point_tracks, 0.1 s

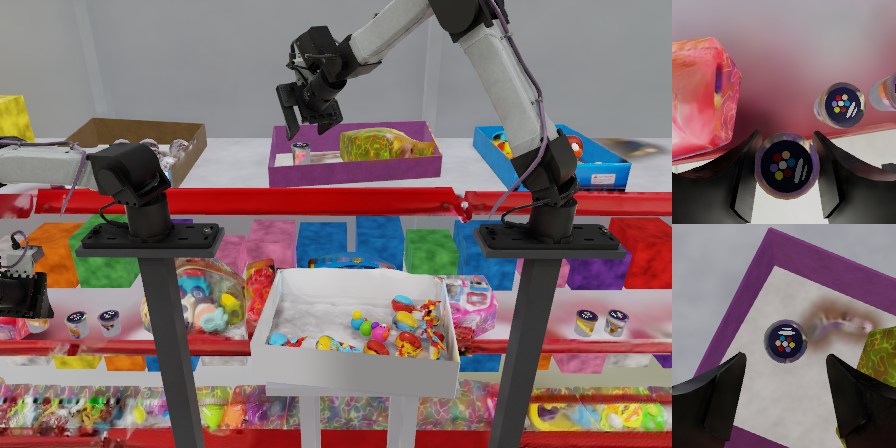R -72 -211 1134, -41 22 89, 86 -24 45, 74. L -679 201 1147, 15 20 97, 99 4 -16, 45. Camera 763, 0 -90 -44
0: (324.9, 108.8, 1.027)
1: (285.5, 134.3, 1.112)
2: (322.4, 127.9, 1.155)
10: (-2.2, 309.9, 1.031)
11: (52.8, 312.6, 1.142)
12: (27.5, 310.7, 1.152)

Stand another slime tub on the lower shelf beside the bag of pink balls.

0: (321.9, 116.8, 1.049)
1: (282.9, 140.2, 1.134)
2: (319.3, 134.0, 1.177)
10: (6.6, 309.8, 1.062)
11: (55.4, 312.4, 1.176)
12: (34.3, 310.6, 1.183)
